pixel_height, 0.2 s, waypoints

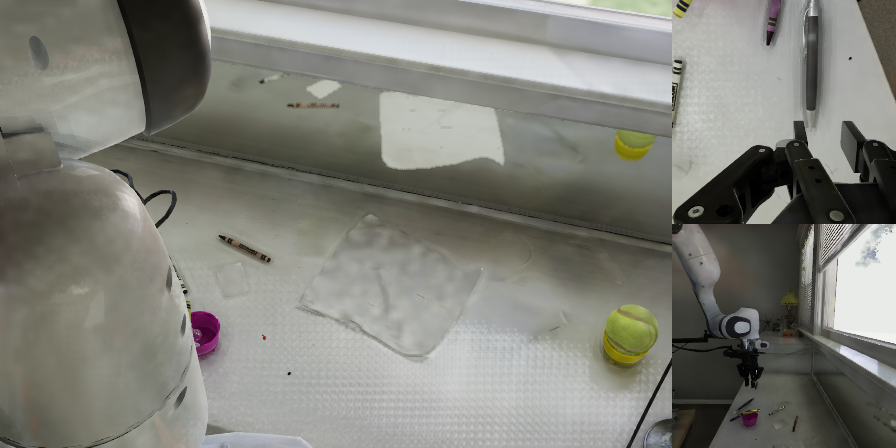R -338 786 594, 1 100 2, -70 2 -71, 32. Camera 873, 0 74 67, 100 0 0

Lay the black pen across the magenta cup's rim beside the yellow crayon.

R068292079497497499501
